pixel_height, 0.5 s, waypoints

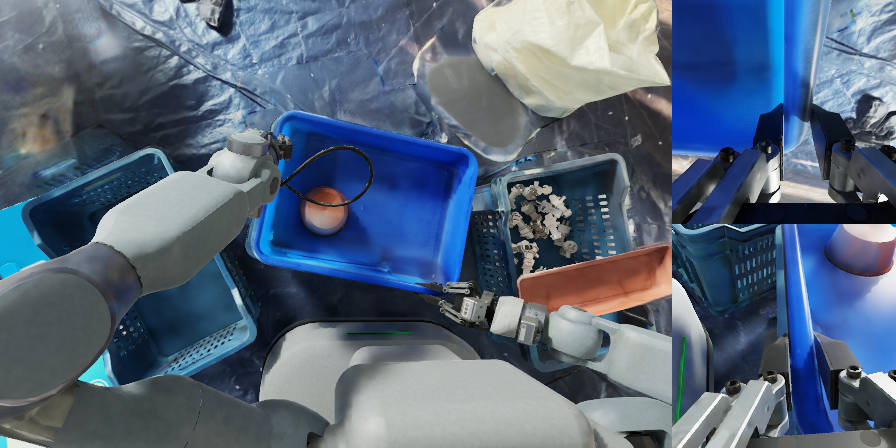R 273 885 -130, -81 54 23, 19 -12 97, 18. L -31 889 193, 13 90 41, -98 6 17, 17. Camera 1253, 11 99 1, 99 -11 0

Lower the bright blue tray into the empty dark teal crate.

R415286294499501497482 L284143294499502499483
